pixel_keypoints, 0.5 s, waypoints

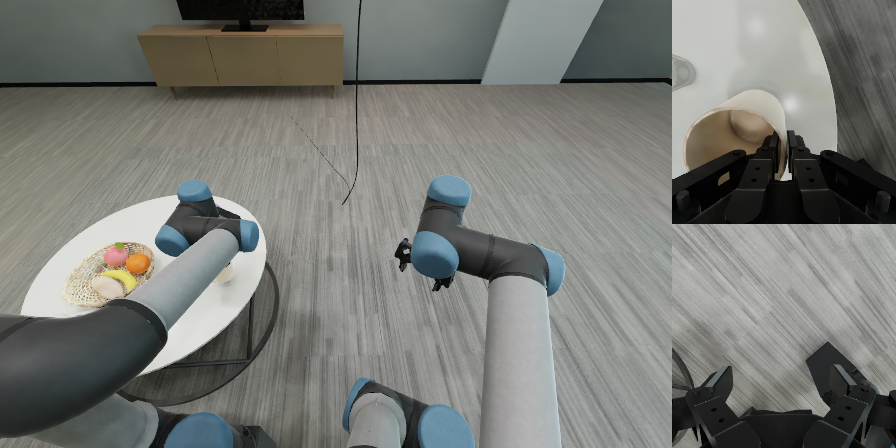R 214 139 744, 0 70 71, 76 46 -46, 85. L -361 119 934, 0 70 71, 88 34 -33, 7. Camera 881, 0 -70 -72

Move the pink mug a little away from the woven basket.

R593536500 L386515512398553513394549510
